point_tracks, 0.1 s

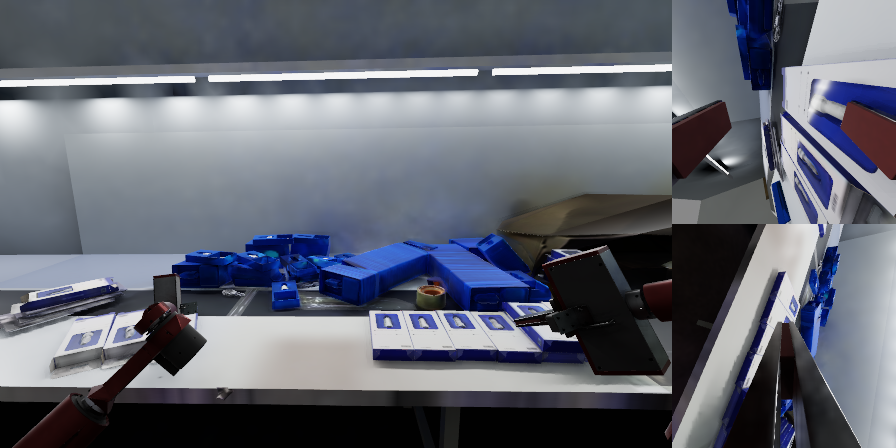R 313 160 529, -50 37 78, -30 -92 24, 0. L -400 215 800, -33 20 92, 14 98 -16, 91. Base. Camera 432, -1 -98 -18
0: (610.6, 308.7, 0.435)
1: (528.4, 326.6, 0.526)
2: (523.0, 314.6, 0.531)
10: (168.3, 312.5, 0.689)
11: (177.3, 332.8, 0.791)
12: (174.6, 287.5, 0.809)
base: (0.000, 0.000, 0.000)

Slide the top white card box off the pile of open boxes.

0: (610.7, 308.7, 0.435)
1: (528.5, 326.6, 0.526)
2: (523.1, 314.6, 0.531)
10: (168.5, 314.0, 0.681)
11: (177.5, 334.6, 0.783)
12: (174.8, 288.4, 0.801)
